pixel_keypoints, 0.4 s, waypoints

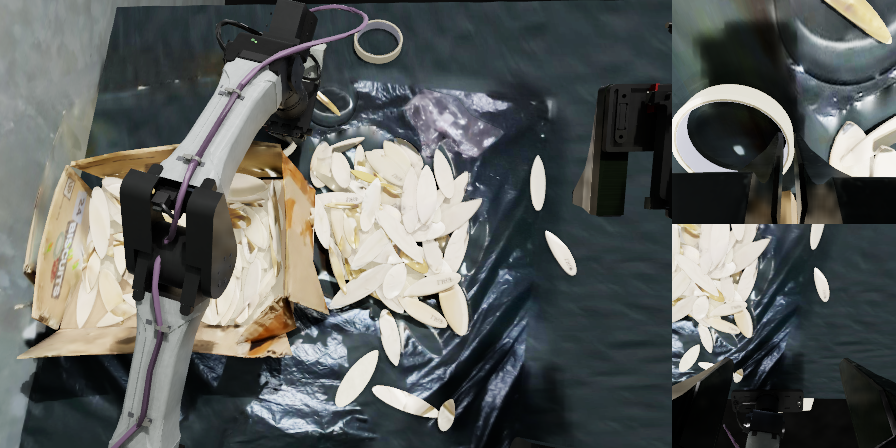R 274 -32 425, -1 -15 99, 100 -1 0, 87. L -71 -152 792, 9 3 100, 97 23 -9, 8. Camera 699, 0 -36 -93

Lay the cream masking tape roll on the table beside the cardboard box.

R884470500 L438322415461345428450341427
